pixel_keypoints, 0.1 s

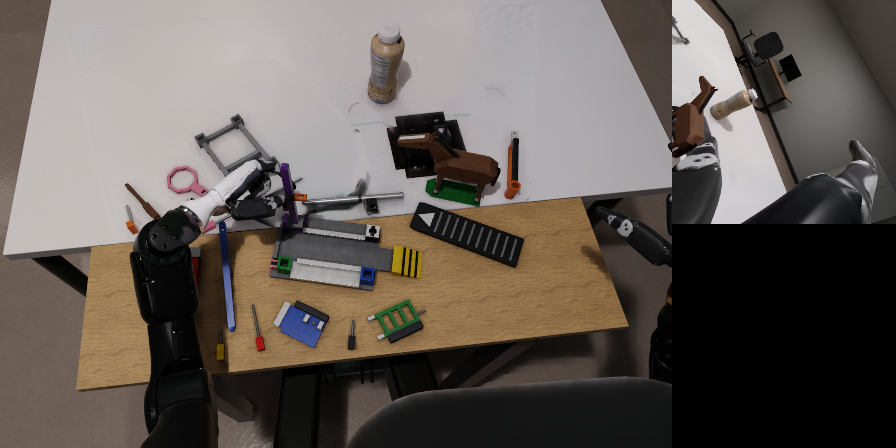R 379 -56 648, -59 -72 37, 36 -64 -68, 100, tips 0 60 173, -2 170 174, -14 100 120, -32 100 119, -50 102 118. L -68 -51 813, 96 17 22, 7 -91 40, 11, tips -1 105 161, -4 137 172, 7 102 116, 26 106 115, 44 111 111. Camera 872, 0 -45 -90

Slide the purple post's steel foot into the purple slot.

R869538500764480500835381500 L379442514455456511453472516i500500500
